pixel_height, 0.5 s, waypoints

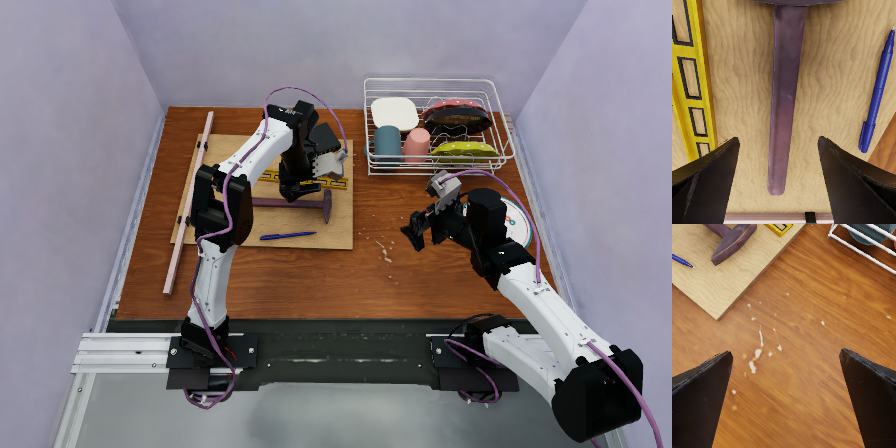R 215 769 455, -56 44 70, 78 0 63, 86. L -86 851 586, 18 98 0, 3 -1 -100, 62. Camera 936, 3 87 49, 100 -3 0

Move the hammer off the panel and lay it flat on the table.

R418218167 L293192079498506502499
